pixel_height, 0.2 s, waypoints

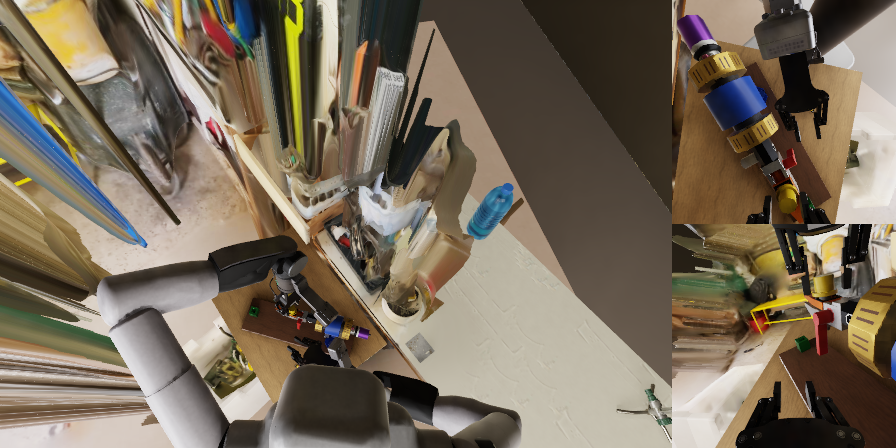R -109 1177 225, -85 13 51, 52 33 79, 28. L -116 1078 310, -4 99 -14, -67 -13 -73, 33. Camera 1202, 1 88 47, 100 -1 0

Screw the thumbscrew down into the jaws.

R295345025500500500499 L292308124500470504488
